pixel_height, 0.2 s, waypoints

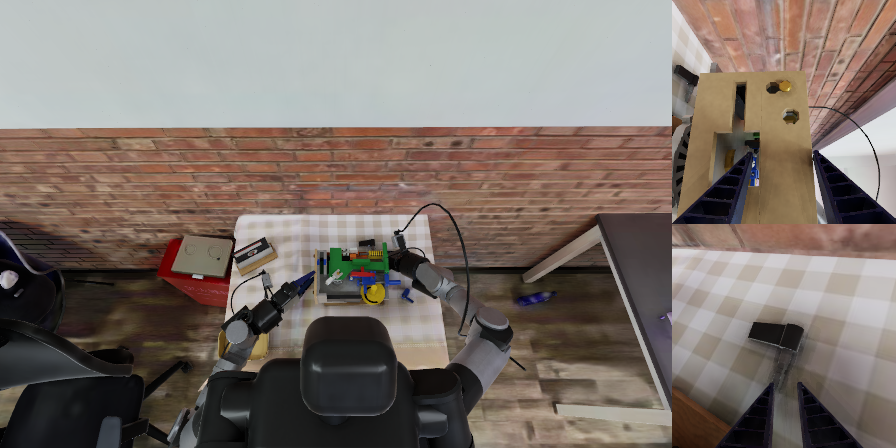R 180 1254 502, -52 62 59, 85 29 44, 21. L -74 1066 346, 70 0 71, 0 -100 0, 52. Camera 1296, 0 89 45, 100 0 0

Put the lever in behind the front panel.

R379251036500500500499 L313275230500500500499
